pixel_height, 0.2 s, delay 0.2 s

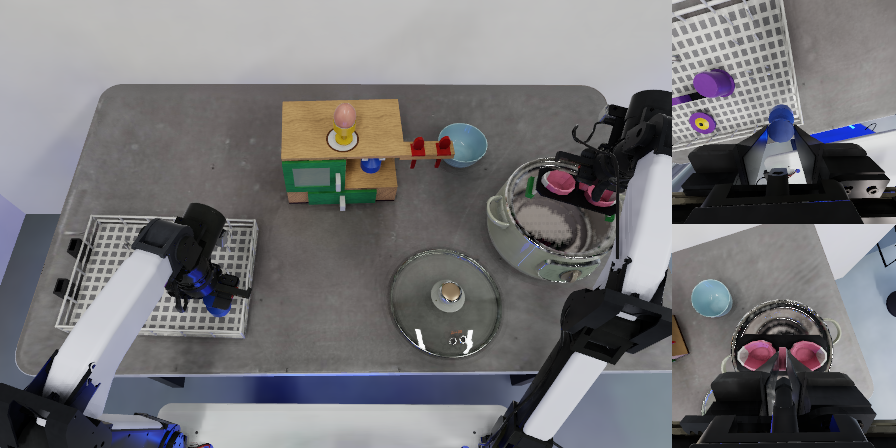R 470 687 449, 13 93 35, 94 0 -34, 9. L -220 783 252, 0 100 1, 97 0 -24, 37. Camera 915, 1 89 46, 100 -1 0

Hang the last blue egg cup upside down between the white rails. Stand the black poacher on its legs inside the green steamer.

R580187198500499499491 L212298132500500500463
